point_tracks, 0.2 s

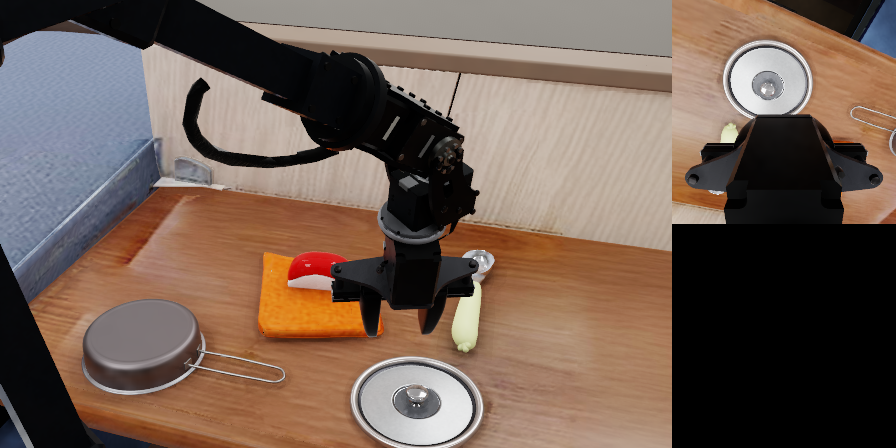R 46 69 538, -2 72 69, -100 3 -7, 34. Camera 419, 0 -87 -50
0: (414.6, 196.6, 0.455)
1: (434.2, 315.9, 0.540)
2: (362.6, 319.0, 0.536)

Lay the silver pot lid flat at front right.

done
